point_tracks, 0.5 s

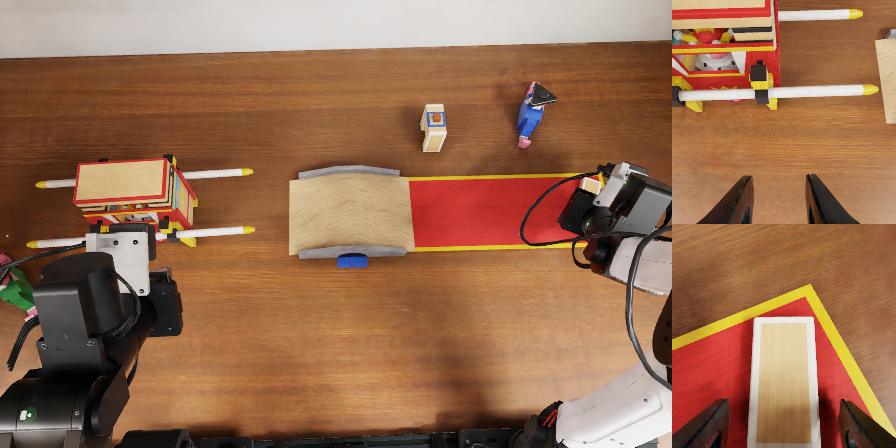R 447 -35 845, 26 -35 90, 92 36 -12, 53. L -230 67 611, -4 -35 94, 100 -5 2, 26. Camera 793, 0 -36 -93
0: (605.1, 228.9, 0.737)
1: (567.8, 197.0, 0.849)
2: (608.7, 211.8, 0.840)
10: (119.9, 328.1, 0.499)
11: (174.5, 275.4, 0.612)
12: (138.1, 277.2, 0.611)

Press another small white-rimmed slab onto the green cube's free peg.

0: (604.7, 228.4, 0.739)
1: (567.0, 197.1, 0.851)
2: (607.5, 212.0, 0.843)
10: (119.8, 328.1, 0.499)
11: (174.8, 275.5, 0.612)
12: (137.7, 277.3, 0.611)
